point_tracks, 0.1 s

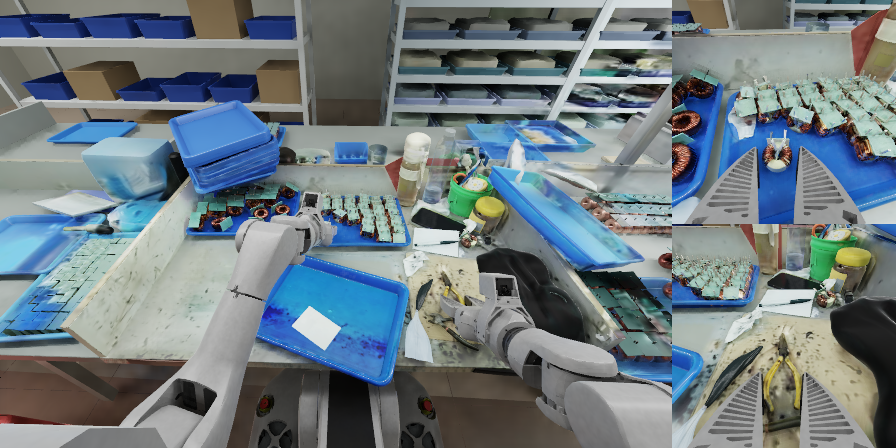R 285 182 647, 3 1 100, 100 2 -3, 50. L -37 12 829, 15 -4 99, 98 12 -15, 53. Base. Camera 580, 0 -75 -66
0: (480.7, 317.1, 0.527)
1: (440.7, 299.7, 0.649)
2: (470.3, 300.7, 0.646)
10: (314.9, 230.4, 0.711)
11: (335.6, 229.3, 0.824)
12: (312.4, 226.3, 0.835)
base: (0.000, 0.000, 0.000)

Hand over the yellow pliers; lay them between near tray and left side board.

0: (481.6, 317.4, 0.523)
1: (449.8, 300.9, 0.643)
2: (462.2, 301.3, 0.642)
10: (314.9, 228.8, 0.706)
11: (336.0, 228.0, 0.819)
12: (312.3, 225.0, 0.829)
base: (0.000, 0.000, -0.001)
